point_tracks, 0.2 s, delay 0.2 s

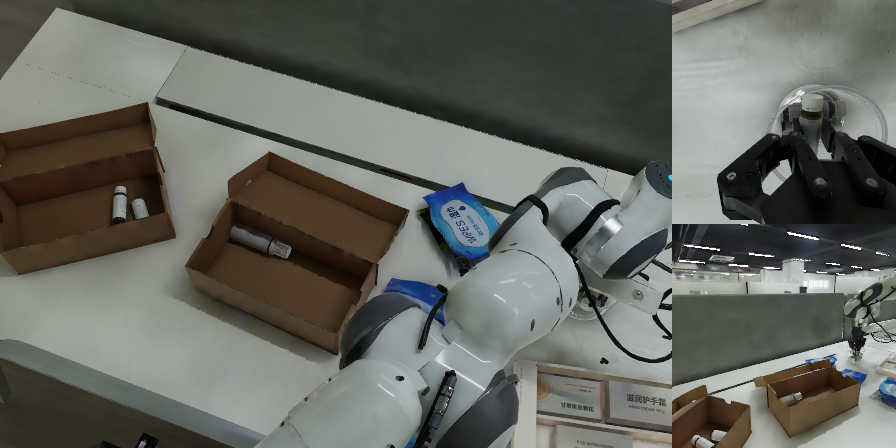R 450 114 1331, -2 52 86, -89 -40 22, 24. Camera 1253, 0 -50 -86
0: (616.2, 256.2, 1.228)
1: (605.3, 294.5, 1.326)
2: (581.3, 283.9, 1.336)

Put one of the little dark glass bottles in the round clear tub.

0: (619.2, 256.3, 1.228)
1: (602.1, 290.4, 1.330)
2: (591.1, 285.5, 1.334)
